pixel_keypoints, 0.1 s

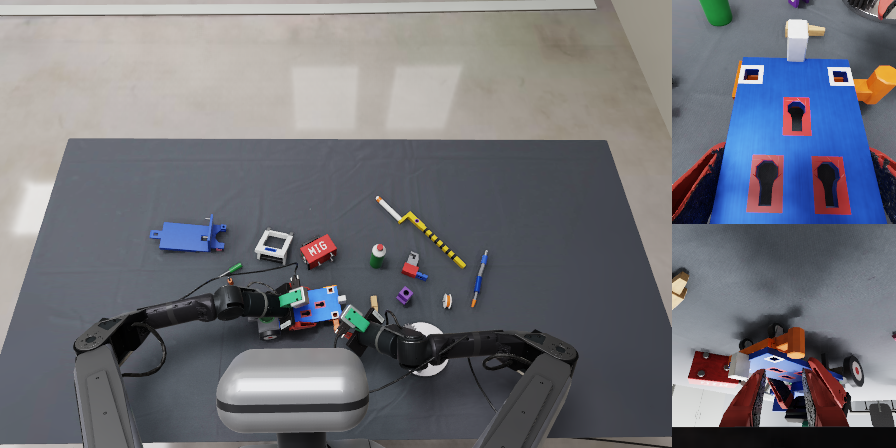R 31 256 1134, -57 -6 82, -57 74 -34, 34. L -73 219 1194, 76 16 64, 19 88 -44, 86. Camera 1208, 2 -45 -89

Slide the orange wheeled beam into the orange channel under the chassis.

R543675498517644497505671496 L434621502474643511470607496
